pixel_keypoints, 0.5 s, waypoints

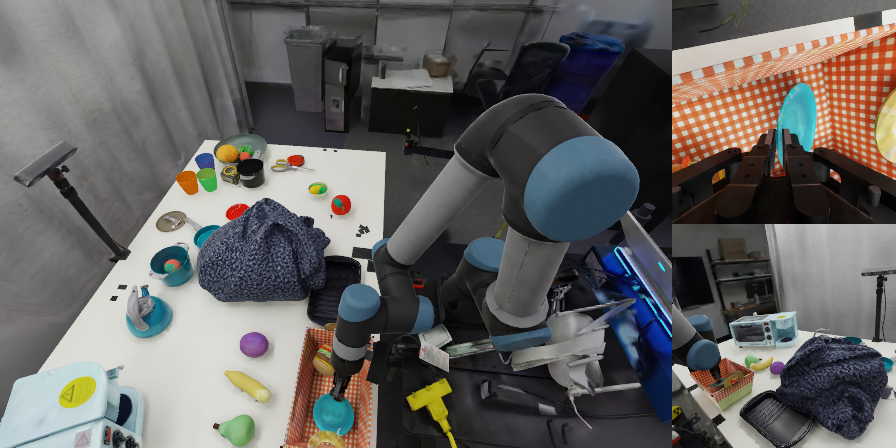R 8 400 772, -14 88 46, -32 40 -86, 6. Camera 910, 0 -69 -73

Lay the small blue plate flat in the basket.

R512708534507747538503768524
